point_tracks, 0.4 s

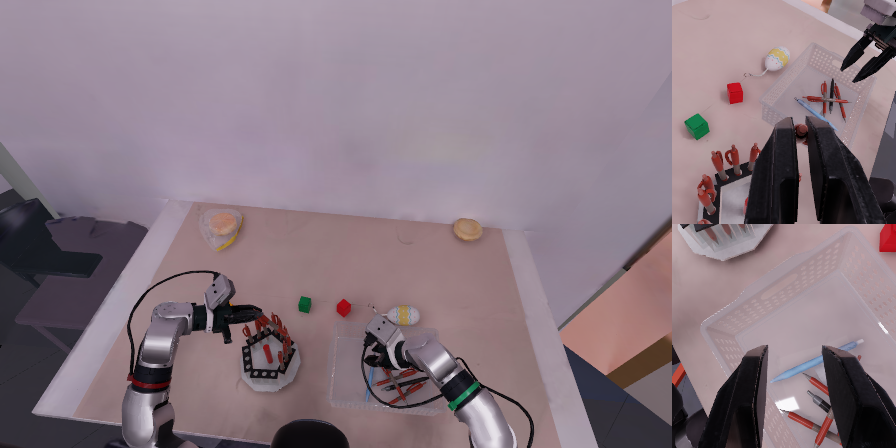R 83 306 831, -55 33 77, 60 -49 63, 31. L -169 191 766, 86 4 51, 43 49 -76, 7. Camera 991, 1 -69 -73
0: (407.6, 352.7, 0.739)
1: (365.5, 363.4, 0.815)
2: (377.4, 347.4, 0.847)
10: (198.4, 317.8, 0.705)
11: (259.0, 316.9, 0.756)
12: (255.7, 308.4, 0.777)

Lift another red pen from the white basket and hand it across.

0: (415.6, 353.6, 0.767)
1: (380.0, 367.5, 0.848)
2: (395.0, 356.3, 0.877)
10: (187.5, 315.8, 0.713)
11: (243.1, 317.8, 0.787)
12: (240.0, 311.5, 0.801)
